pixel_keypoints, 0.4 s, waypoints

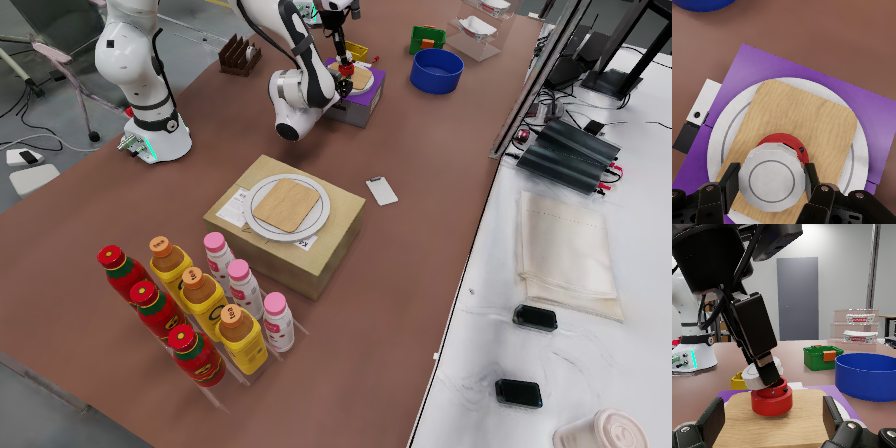R 8 -498 1193, 41 -72 56, 91 36 -20, 82. L 28 -580 1254, 29 56 78, 2 81 -59, 54. Camera 841, 6 -59 -80

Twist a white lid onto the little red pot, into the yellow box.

R487304500 L501203502509259512510251493
